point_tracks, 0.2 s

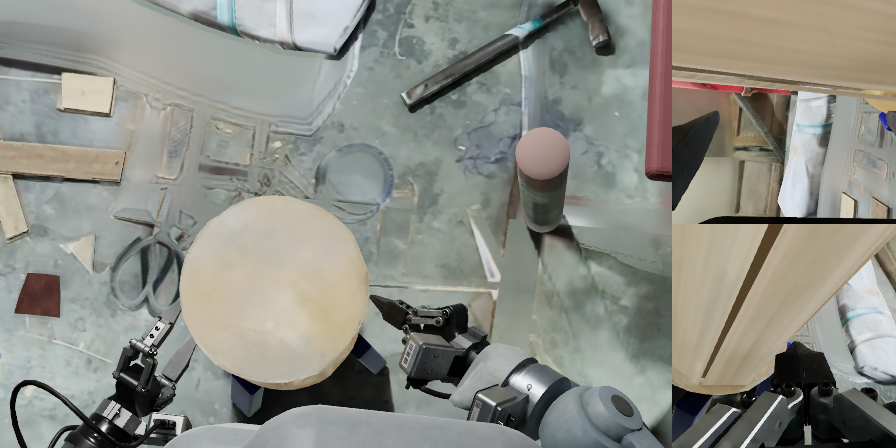R 47 87 1157, -69 -42 60, 28 -91 -31, 0. L -169 111 1161, 52 -76 39, 4 47 88, 101. Camera 1441, 0 -19 -98
0: (455.2, 350.7, 1.086)
1: (374.1, 307.0, 1.161)
2: (379.1, 291.7, 1.154)
10: (127.7, 406.1, 1.114)
11: (198.0, 339.1, 1.214)
12: (180.7, 298.4, 1.107)

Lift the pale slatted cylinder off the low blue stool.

0: (446.1, 353.0, 1.086)
1: (365.5, 309.3, 1.161)
2: (370.6, 294.0, 1.155)
10: (136.3, 402.9, 1.114)
11: (206.0, 335.9, 1.214)
12: (189.1, 295.1, 1.107)
